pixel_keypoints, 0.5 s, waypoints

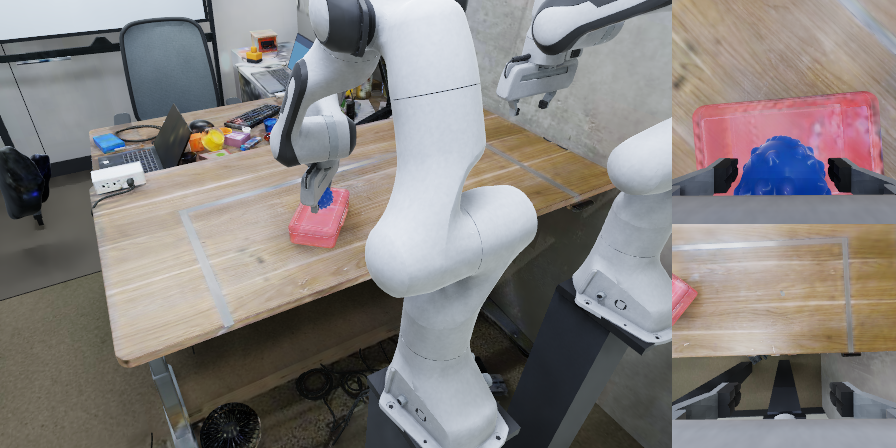R 452 -273 1066, 0 80 60, 89 -27 36, 78. L -38 -65 1170, -1 81 58, 29 -55 78, 78. Camera 727, 0 -80 -59

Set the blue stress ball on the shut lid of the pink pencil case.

L485381483490433483479459487
